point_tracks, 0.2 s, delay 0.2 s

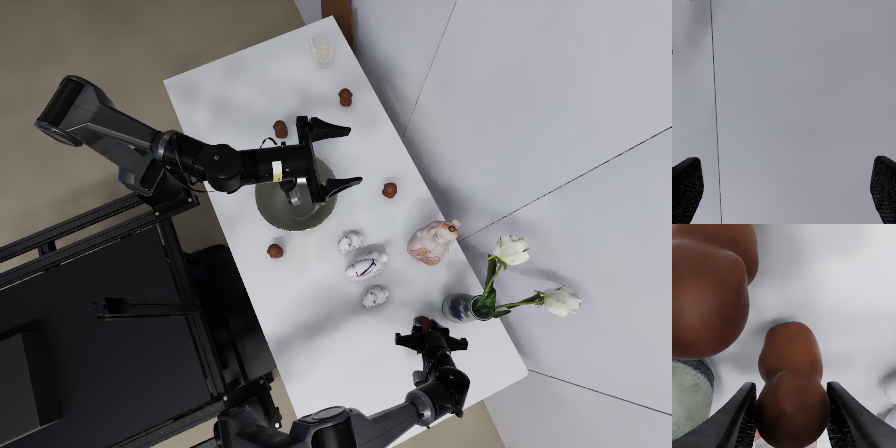R 215 246 859, 2 -27 96, -100 -8 0, 35. L 22 -120 623, 95 -15 27, -21 -95 22, 88. Camera 953, 0 -23 -97
0: (436.5, 355.9, 0.744)
1: (435.3, 325.6, 0.859)
2: (412.7, 323.9, 0.859)
10: (281.3, 163.5, 0.590)
11: (342.0, 129.4, 0.634)
12: (355.3, 184.7, 0.611)

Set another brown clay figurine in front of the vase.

0: (436.7, 357.2, 0.752)
1: (440.4, 327.4, 0.867)
2: (410.2, 324.6, 0.868)
10: (281.2, 163.5, 0.590)
11: (342.0, 129.2, 0.634)
12: (355.4, 184.9, 0.611)
